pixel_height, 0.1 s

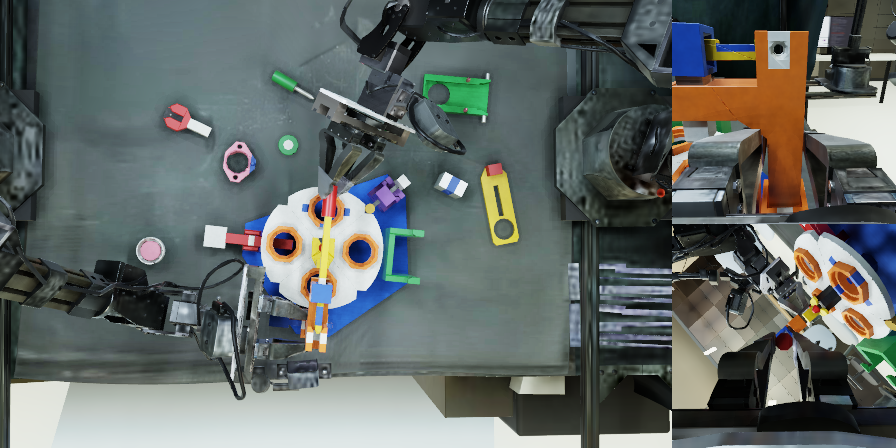R 33 692 62, -38 26 -89, 66 75 -7, 16. L 10 758 -117, 99 1 -13, -13 0 -99, 24. Camera 852, 6 100 3, 100 -6 0

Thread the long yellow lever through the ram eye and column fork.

R331190161500501500484 L312331093500500500476
